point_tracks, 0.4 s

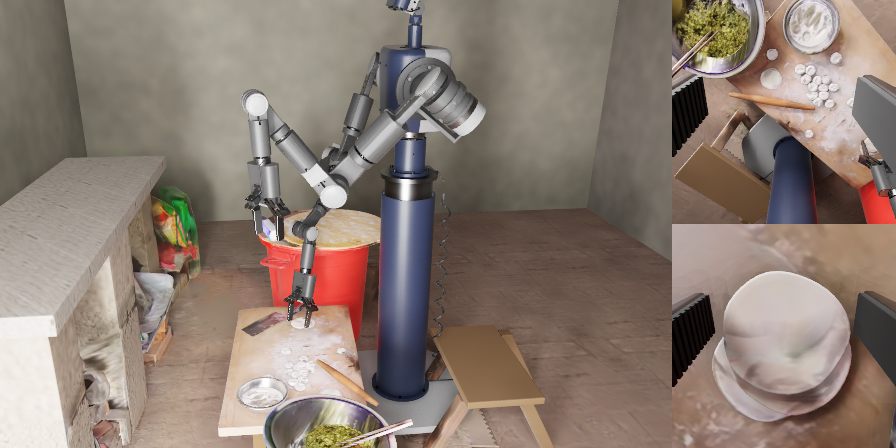R -137 360 2135, -15 98 15, -79 -21 58, 73. L -170 31 1514, 6 94 33, -73 -18 66, 74. Camera 1084, 0 -94 -34
0: (302.6, 291.7, 2.116)
1: (307.8, 327.6, 2.108)
2: (288.5, 319.7, 2.162)
10: (265.3, 191.2, 1.475)
11: (258.0, 232.8, 1.545)
12: (282.1, 239.9, 1.483)

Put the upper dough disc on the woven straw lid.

0: (302.6, 292.6, 2.116)
1: (307.7, 328.5, 2.108)
2: (288.7, 320.6, 2.162)
10: (265.4, 191.2, 1.475)
11: (258.0, 232.8, 1.545)
12: (282.1, 240.0, 1.483)
